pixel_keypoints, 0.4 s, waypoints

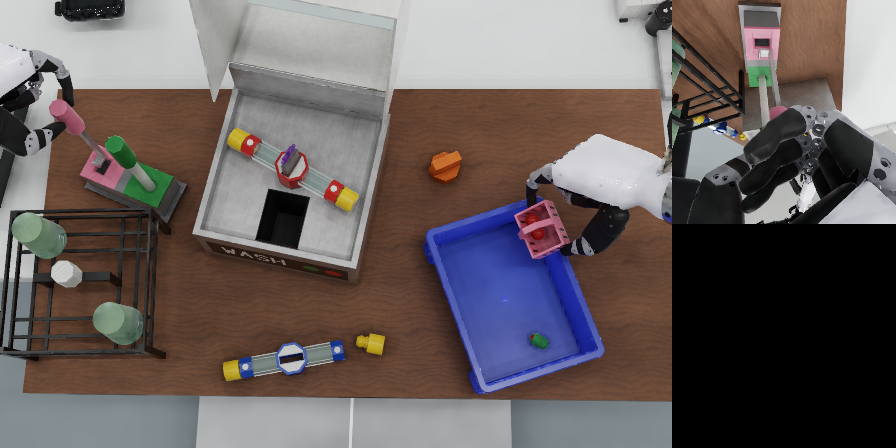R 238 2 861, -54 57 62, -53 -80 28, 54, tips -57 104 188, -61 178 204, -63 120 151, -83 124 141, -103 129 132. L -286 -117 820, 69 28 67, 29 -95 11, 17, tips 36 117 188, 39 172 198, 43 127 147, 64 131 139, 85 135 132. Camera 976, -3 -26 -96

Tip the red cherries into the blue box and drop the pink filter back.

R796403500720519507705487493t500500500i500500500 L129268503235326502229352504t500499500i500500500m500500500
